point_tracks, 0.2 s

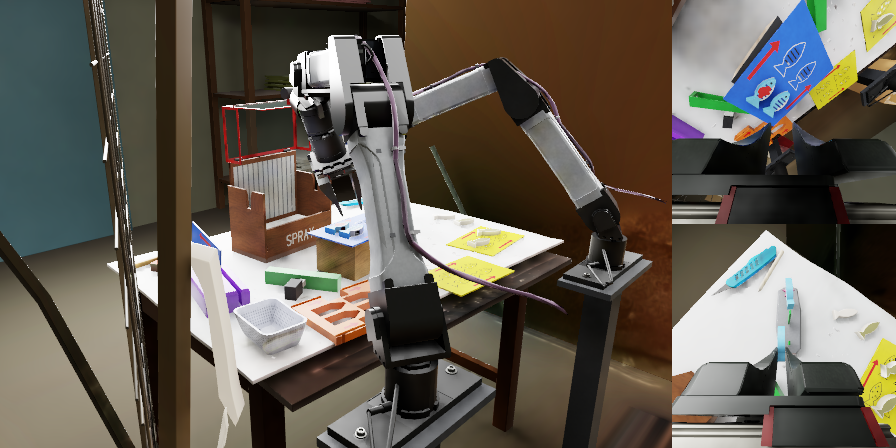R 121 -71 1342, 11 31 94, 99 5 -13, 11. L 24 -35 1017, 29 79 54, 94 -34 -1, 33. Camera 427, -1 -95 -31
0: (384.8, 175.1, 1.229)
1: (379.7, 194.5, 1.344)
2: (392.6, 195.0, 1.340)
10: (329.8, 148.0, 0.952)
11: (362.5, 199.9, 1.017)
12: (335.3, 209.6, 1.017)

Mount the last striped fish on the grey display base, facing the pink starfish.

0: (384.7, 169.8, 1.223)
1: (380.4, 189.0, 1.338)
2: (388.7, 189.6, 1.336)
10: (335.8, 146.0, 0.949)
11: (366.5, 200.0, 1.011)
12: (339.1, 205.1, 1.021)
